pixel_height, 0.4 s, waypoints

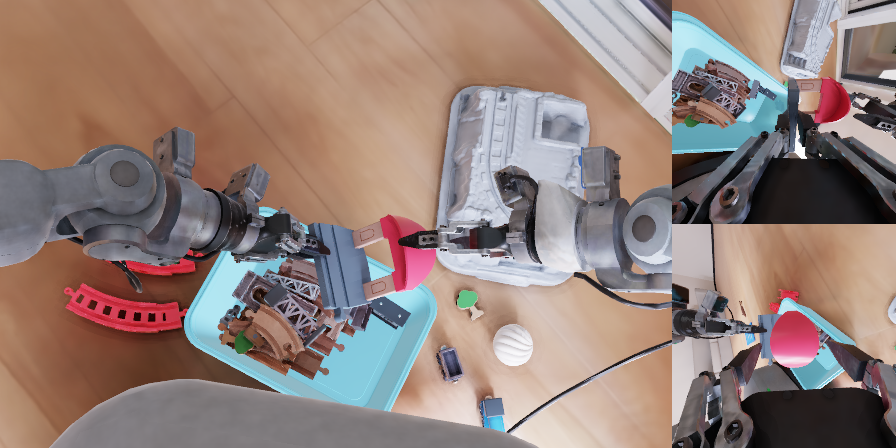R 105 912 212, -78 62 10, 63 77 13, 91. L -19 928 205, 65 76 -2, 75 -64 15, 11. Camera 1203, 0 97 25, 100 0 0

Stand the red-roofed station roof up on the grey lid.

R410244279500500499501 L320252275500500500489
